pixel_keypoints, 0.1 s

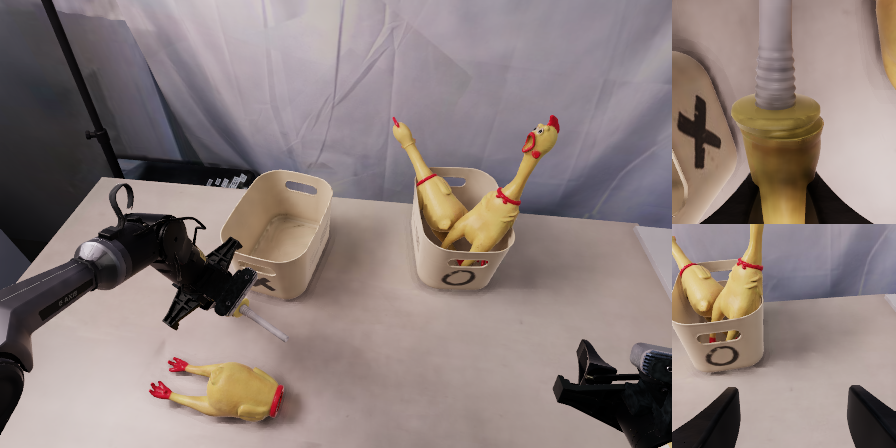R 322 155 466, 21 -38 90, 97 16 -15, 57. L -198 126 703, 14 49 86, -54 77 -35, 20. Camera 727, 0 -68 -73

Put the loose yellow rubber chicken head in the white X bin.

R835838500741689501817712499 L355562494382611501390596491
